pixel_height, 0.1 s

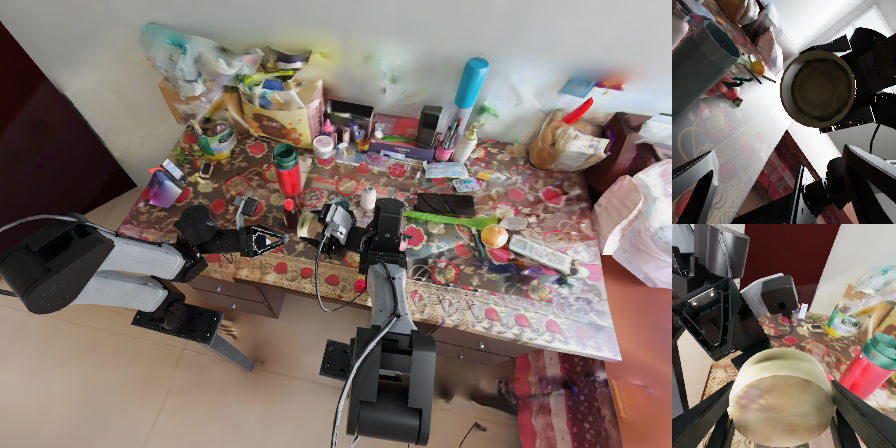R -55 606 373, -91 16 39, 34 -25 91, 61. L -126 651 368, 99 7 9, 11 -82 -57, 84. Camera 809, 0 85 53, 100 0 0

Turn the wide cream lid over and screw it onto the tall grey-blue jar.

R315217211511504480459 L289237134517475510501
